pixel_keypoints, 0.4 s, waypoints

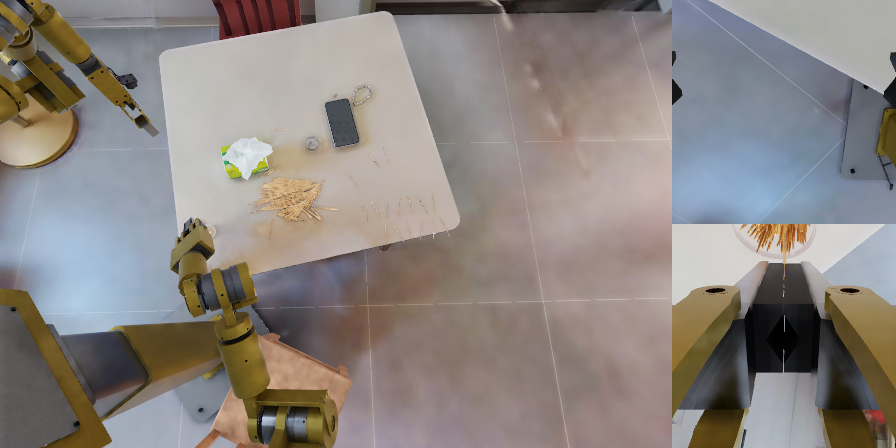R -373 1 881, -38 -32 87, -70 71 -5, 0. L -506 -273 913, 1 26 97, 64 74 -21, 90. Camera 952, 1 -25 -97

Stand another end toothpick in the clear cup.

R357526501360495501352507500 L284303499323367500301326499
